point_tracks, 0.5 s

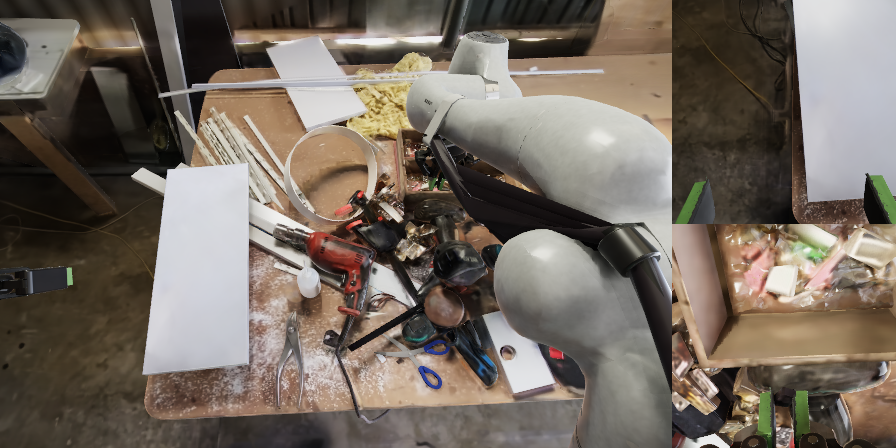R 234 -96 924, -5 62 78, 100 7 1, 13. L -410 73 537, -2 3 100, 100 -6 3, 87. Camera 886, 0 -48 -88
0: (450.0, 142.6, 0.830)
1: (428.9, 182.4, 0.924)
2: (442.9, 183.4, 0.924)
10: (-48.9, 289.8, 0.417)
11: (75.0, 275.0, 0.539)
12: (-5.4, 280.4, 0.536)

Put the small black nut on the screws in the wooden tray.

0: (501.1, 128.4, 0.878)
1: (481.0, 166.0, 0.976)
2: (488.8, 165.2, 0.978)
